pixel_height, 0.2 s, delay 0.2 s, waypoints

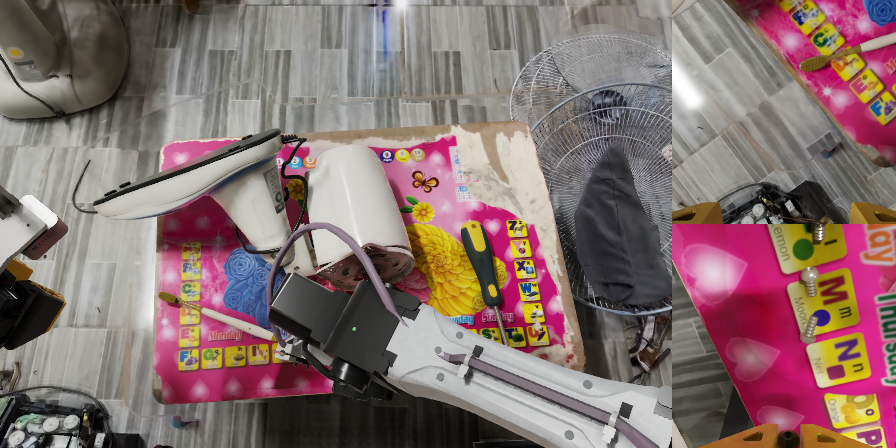R 42 672 51, 5 100 -2, 22 0 98, 6. L -303 506 109, 21 94 26, 80 -1 -60, 40. Camera 739, 0 94 33, 100 0 0

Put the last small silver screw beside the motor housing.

R336361021502503504494 L034287233500500500499
